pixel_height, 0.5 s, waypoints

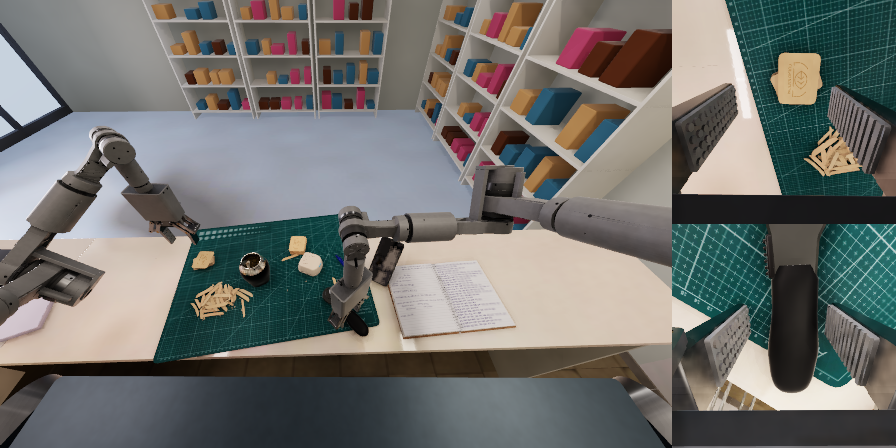R 37 648 242, 0 100 1, 72 0 70, 54. L -461 551 432, 0 100 -1, 100 0 -4, 64. Base. Head 0 48. Camera 671, 0 74 67, 100 -1 0

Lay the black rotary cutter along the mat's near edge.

R348315023500500500487 L184240119500500500501 B500500500
